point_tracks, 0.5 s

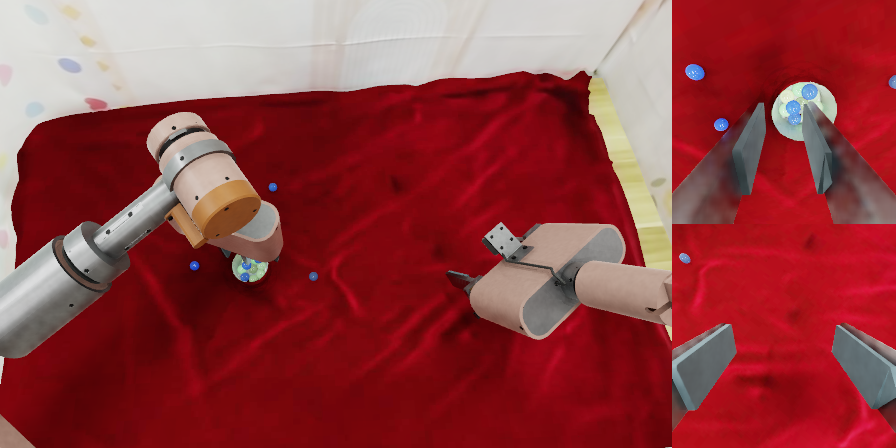R 182 49 612, -33 -4 94, 77 -59 25, 67. L -138 39 666, -2 38 93, 94 32 -11, 24. Camera 695, 2 -37 -93
0: (546.4, 275.0, 0.499)
1: (453.0, 282.9, 0.601)
2: (499.7, 241.7, 0.623)
10: (220.8, 218.7, 0.555)
11: (252.5, 256.7, 0.664)
12: (223.5, 246.4, 0.668)

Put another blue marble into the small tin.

0: (546.5, 274.9, 0.499)
1: (452.9, 283.0, 0.601)
2: (500.0, 241.6, 0.623)
10: (175.8, 192.3, 0.594)
11: (213.0, 232.6, 0.703)
12: (185.4, 222.8, 0.708)
